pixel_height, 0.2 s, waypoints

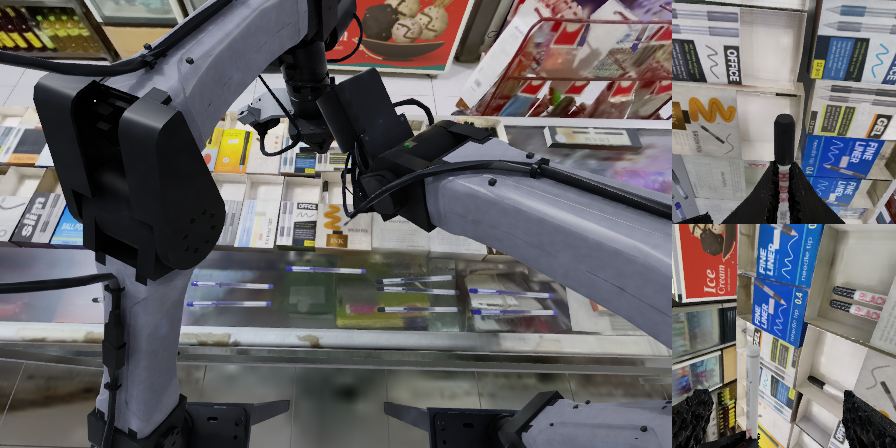R 57 416 315, 4 74 67, 7 66 -74, 77. L -23 427 357, 10 99 0, -2 0 100, 8. Camera 558, 0 89 45, 100 0 0

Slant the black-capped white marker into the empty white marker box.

R370155137505509501479 L323149133497500500494
